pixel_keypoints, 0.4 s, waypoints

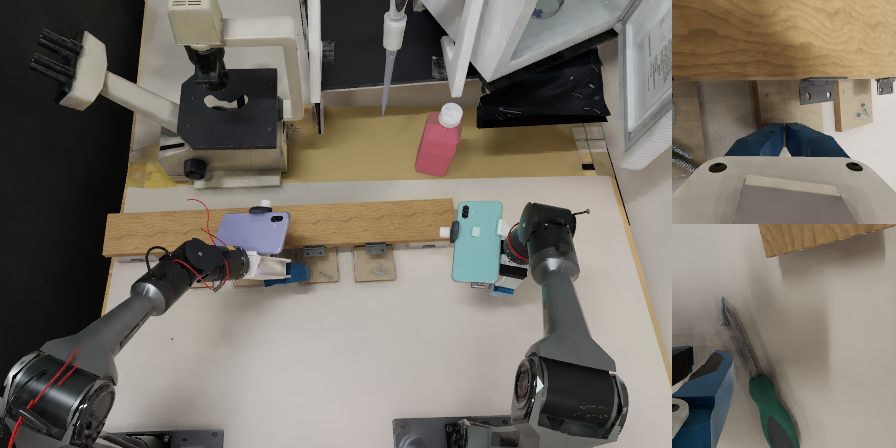R 318 112 973, 1 33 94, 18 -93 32, 15. L -64 99 984, 58 5 81, 81 -18 -56, 1. Camera 973, 1 -38 -92

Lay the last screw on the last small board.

R678567524656605520659575522 L424578503472574502461577505
